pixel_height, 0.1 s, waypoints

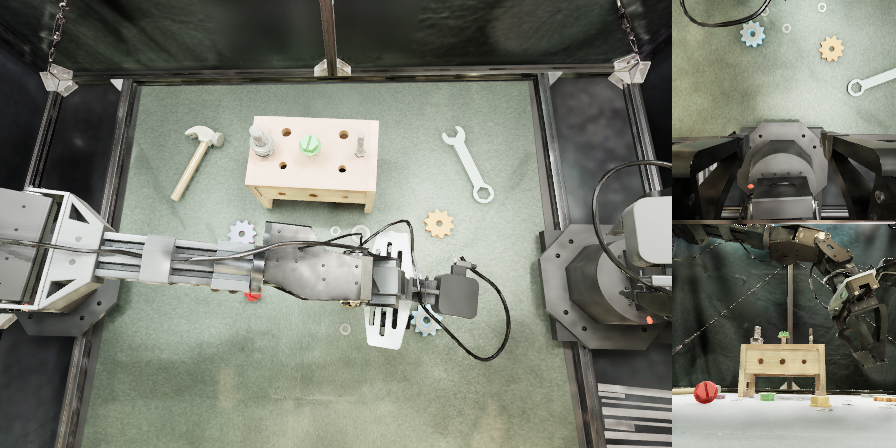R 291 386 54, -20 98 1, 2 -1 100, 58. L 78 574 35, 37 93 -2, 12 -2 99, 48. Camera 645, -4 97 25, 100 5 0

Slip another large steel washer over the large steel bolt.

R626262258500500499500 L429320042500501501501
